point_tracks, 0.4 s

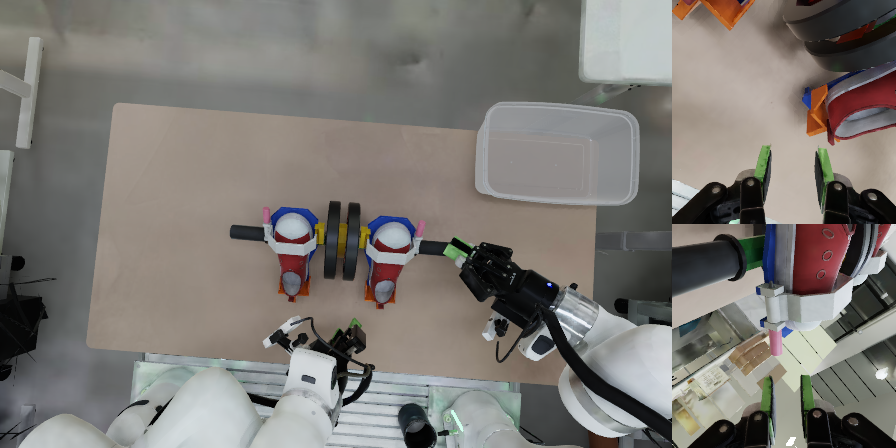R 214 43 609, -77 -53 35, -61 48 -62, 21. L 24 213 674, 34 -32 88, 67 -58 -47, 35. Camera 819, 0 -5 -100
0: (518.6, 287.7, 0.567)
1: (459.2, 242.1, 0.622)
2: (450.1, 254.2, 0.596)
10: (325.8, 373.0, 0.568)
11: (357.4, 324.4, 0.661)
12: (338.7, 336.3, 0.687)

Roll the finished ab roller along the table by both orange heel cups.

0: (518.7, 287.7, 0.567)
1: (459.2, 242.1, 0.621)
2: (450.2, 254.1, 0.596)
10: (310.8, 382.0, 0.605)
11: (334.6, 332.4, 0.706)
12: (312.7, 339.8, 0.723)
